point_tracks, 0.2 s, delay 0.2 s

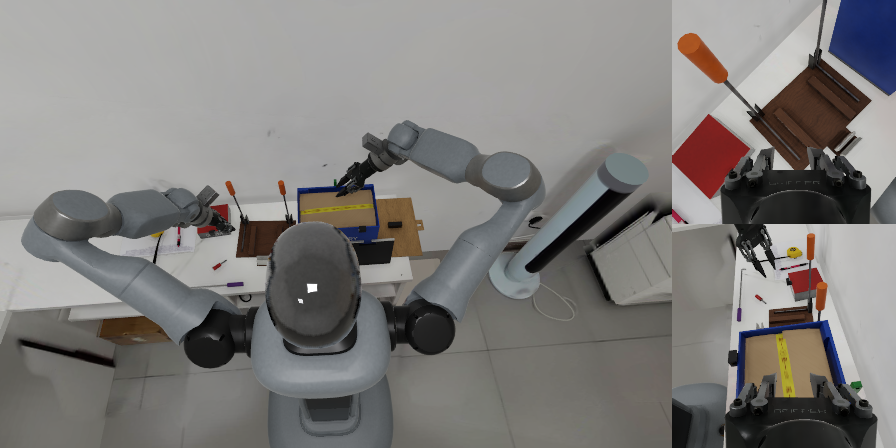R 7 -112 1197, -64 42 64, 3 -82 57, 40. L -380 6 1287, 20 19 96, 74 62 -27, 40. Camera 1323, 0 -50 -87
0: (362.9, 172.0, 1.120)
1: (337.8, 197.4, 1.179)
2: (338.4, 183.7, 1.214)
10: (212.5, 218.9, 1.171)
11: (235.8, 230.8, 1.278)
12: (224.7, 220.4, 1.295)

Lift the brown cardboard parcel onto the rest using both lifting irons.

0: (348.8, 170.2, 1.134)
1: (322.2, 194.3, 1.188)
2: (323.7, 179.3, 1.225)
10: (210.2, 216.3, 1.164)
11: (235.9, 224.5, 1.273)
12: (222.2, 214.6, 1.288)
